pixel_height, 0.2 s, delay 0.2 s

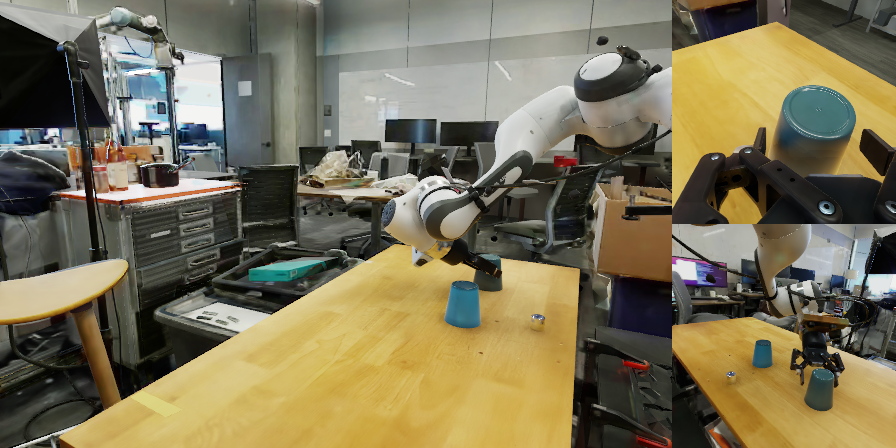R 406 353 1086, 83 50 26, 32 -3 -95, 88. Camera 400, 0 21 98, 100 0 0

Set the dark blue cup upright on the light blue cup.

R491271044504497500496
